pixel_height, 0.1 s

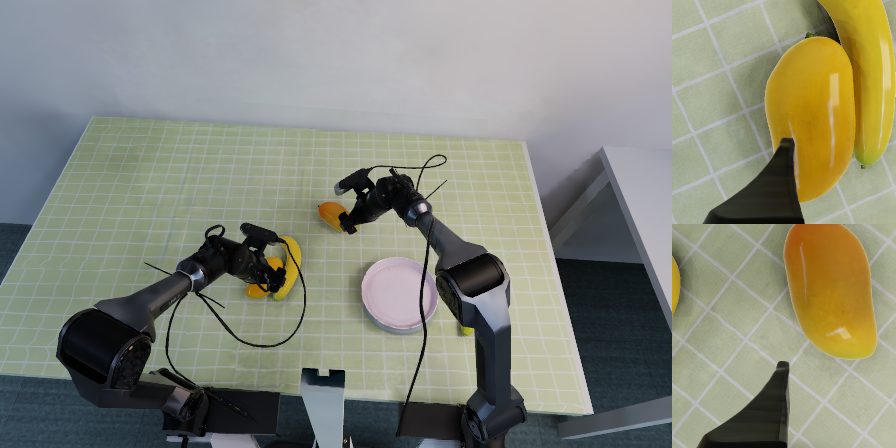R 69 856 561, -27 92 29, 79 3 62, 85. L -150 865 403, 19 95 26, 91 -6 -41, 76. Camera 952, 1 85 53, 100 -2 0

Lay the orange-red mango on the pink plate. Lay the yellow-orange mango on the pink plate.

R351214095502495500501 L260275087496492496501
